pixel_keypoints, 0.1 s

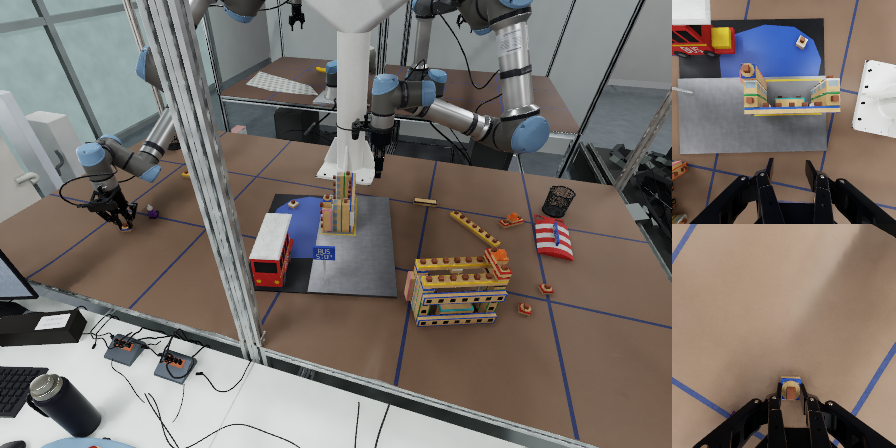R -798 6 1311, 0 78 63, -98 14 -17, 31. L 150 -186 1232, 1 78 63, 13 -62 77, 54. Camera 842, 0 -78 -62

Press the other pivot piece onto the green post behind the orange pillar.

R279464500295502499288503502 L569380542566418535565431544
